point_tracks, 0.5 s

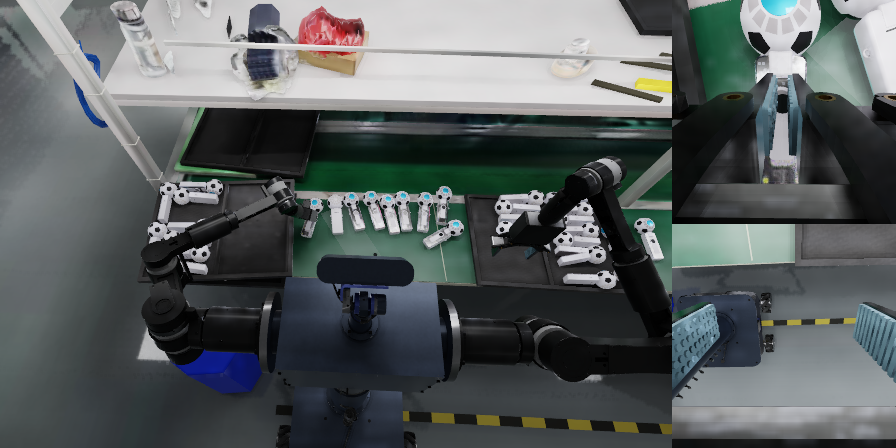R 496 87 1074, -1 48 88, 100 8 -3, 84. L -101 -30 1478, 13 6 99, 96 24 -14, 7. Camera 1321, -1 -50 -86
0: (528.9, 235.5, 0.969)
1: (491.0, 252.9, 1.076)
2: (527.9, 255.9, 1.073)
10: (303.7, 213.8, 1.359)
11: (313.6, 217.2, 1.476)
12: (307.1, 215.6, 1.480)

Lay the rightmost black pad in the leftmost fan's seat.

0: (528.9, 235.5, 0.969)
1: (490.9, 252.9, 1.076)
2: (527.8, 256.0, 1.073)
10: (303.9, 213.1, 1.364)
11: (313.5, 216.6, 1.480)
12: (307.6, 215.1, 1.484)
